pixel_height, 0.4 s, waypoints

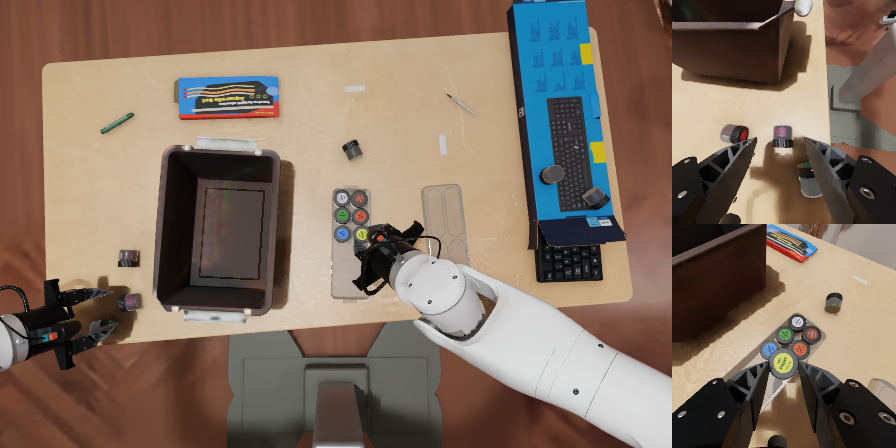R 67 793 42, -39 83 41, 72 0 69, 32. L -407 799 -87, 46 87 19, 15 13 -98, 53. Camera 875, 1 100 9, 100 -1 0

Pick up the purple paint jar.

R365239073500500500468 L111308072500500500501
